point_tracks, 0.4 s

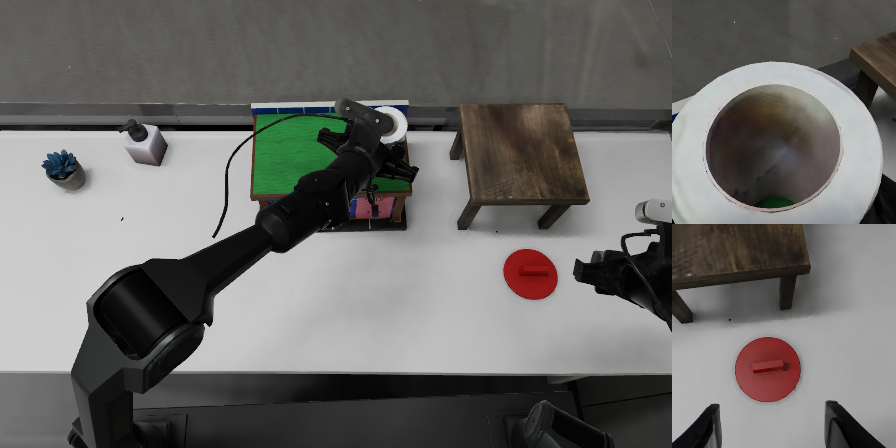R 359 48 601, 9 -21 97, 99 13 -6, 44. L 75 -141 769, 41 -49 77, 88 43 -19, 56. Camera 849, 0 -42 -91
0: (677.2, 295.6, 0.484)
1: (593.5, 258.4, 0.603)
2: (645.9, 265.4, 0.599)
10: (354.7, 166.2, 0.677)
11: (403.9, 146.2, 0.762)
12: (361.6, 127.7, 0.776)

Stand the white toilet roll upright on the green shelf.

0: (677.2, 295.5, 0.484)
1: (593.4, 258.5, 0.603)
2: (646.0, 265.5, 0.599)
10: (355.2, 170.9, 0.686)
11: (392.1, 146.7, 0.776)
12: (373.0, 138.2, 0.783)
